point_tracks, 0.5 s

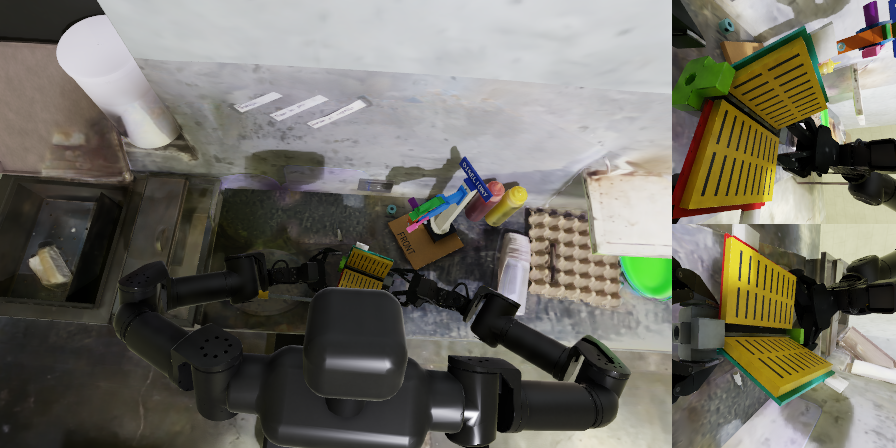R 149 167 1153, -83 -20 51, 34 -92 20, 48. L 30 144 1162, 92 0 38, 8 98 -19, 107. Camera 1284, 1 -34 -94
0: (425.9, 293.1, 1.092)
1: (383.1, 292.2, 1.147)
2: (390.5, 270.2, 1.160)
10: (307.3, 274.9, 1.116)
11: (347.8, 294.7, 1.150)
12: (344.3, 251.4, 1.174)

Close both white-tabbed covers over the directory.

0: (426.0, 293.0, 1.092)
1: (385.7, 284.9, 1.152)
2: (388.3, 277.4, 1.157)
10: (308.8, 269.4, 1.059)
11: (351.5, 290.4, 1.093)
12: (347.7, 244.8, 1.116)
